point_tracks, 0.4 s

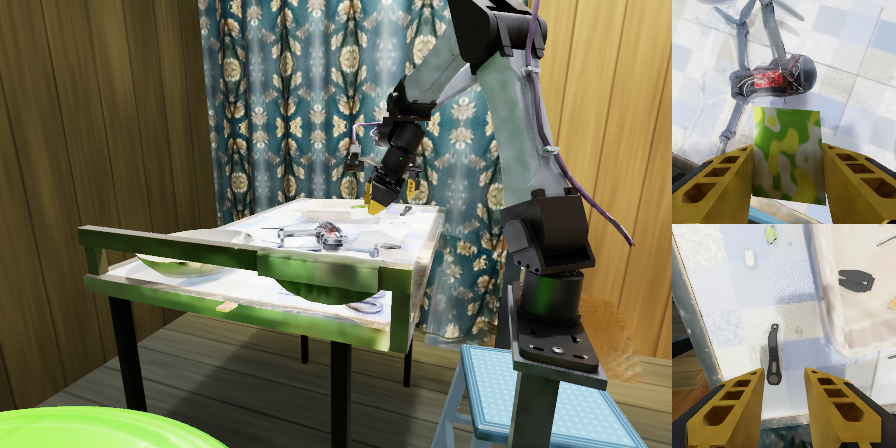R 201 -90 1070, -11 99 10, -91 -14 40, 35. L 75 -36 765, -47 87 13, -4 -17 98, 56. Camera 227, 0 -97 -24
0: (407.2, 154.7, 1.058)
1: (411.2, 195.4, 1.059)
2: (393.4, 193.5, 1.081)
10: (397.8, 158.0, 0.749)
11: (368.2, 205.4, 0.802)
12: (372.9, 209.7, 0.728)

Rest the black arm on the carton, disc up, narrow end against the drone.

0: (408.2, 157.0, 1.053)
1: (414.1, 197.6, 1.049)
2: (396.1, 196.6, 1.070)
10: (400.6, 167.6, 0.745)
11: (365.4, 211.7, 0.790)
12: (372.0, 217.5, 0.726)
